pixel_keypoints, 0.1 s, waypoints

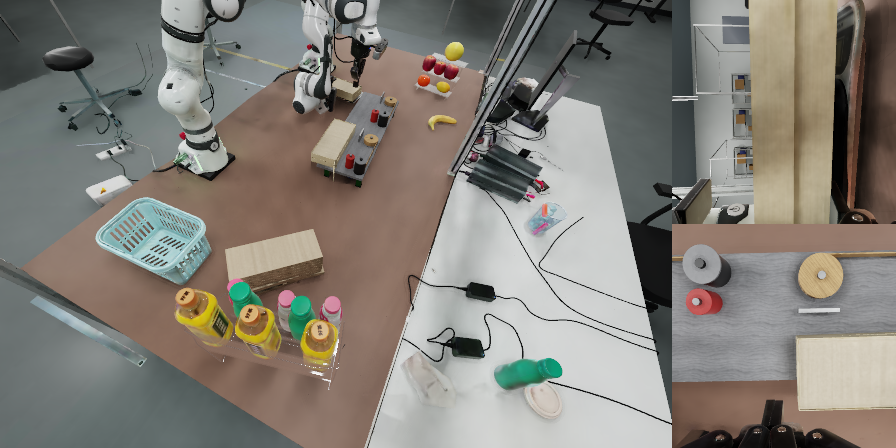R 85 -597 1163, -8 59 81, -35 74 -57, 0. L -12 -782 1551, 48 -61 63, -13 66 74, 78. Camera 874, 7 -59 -81

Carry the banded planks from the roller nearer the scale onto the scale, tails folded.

R524246500520290501519293501 L487306497496311502499280494
